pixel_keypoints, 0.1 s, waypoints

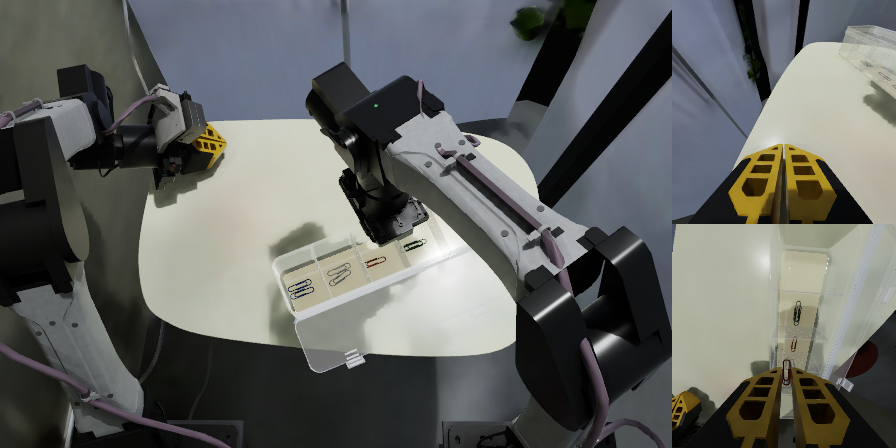R 57 -3 799, 6 35 94, 46 82 -34, 7. L -166 -110 921, 88 -7 47, 25 91 -33, 0. Camera 853, -1 -33 -94

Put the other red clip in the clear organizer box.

R553448478544495480552516483 L295386499384393500381375500
